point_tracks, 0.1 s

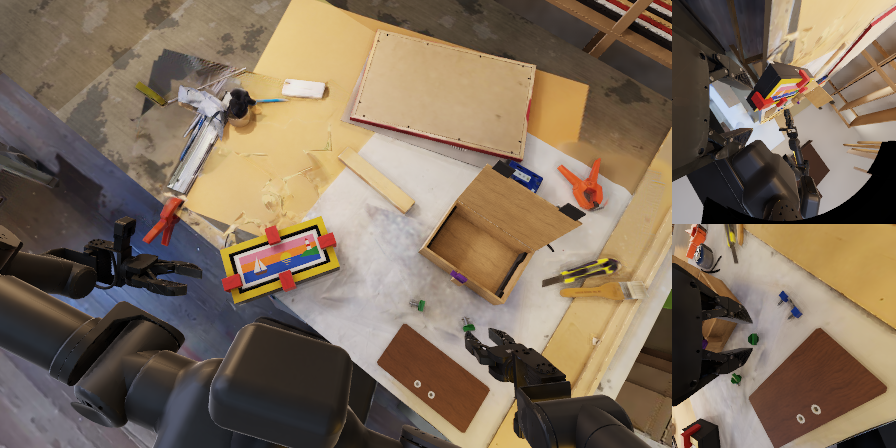R 340 269 864, -6 -10 99, -99 12 -5, 49. L -345 140 876, 98 21 -3, -10 32 -94, 75. Camera 957, 1 -29 -96
0: (504.1, 360.1, 0.745)
1: (492.0, 334.3, 0.866)
2: (463.9, 338.1, 0.862)
10: (146.6, 271.1, 0.880)
11: (184.3, 291.5, 0.831)
12: (202.8, 272.9, 0.921)

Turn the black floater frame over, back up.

0: (504.0, 360.1, 0.745)
1: (491.7, 334.3, 0.866)
2: (464.0, 338.0, 0.863)
10: (146.0, 283.0, 0.891)
11: (186.9, 286.8, 0.845)
12: (201.7, 277.5, 0.940)
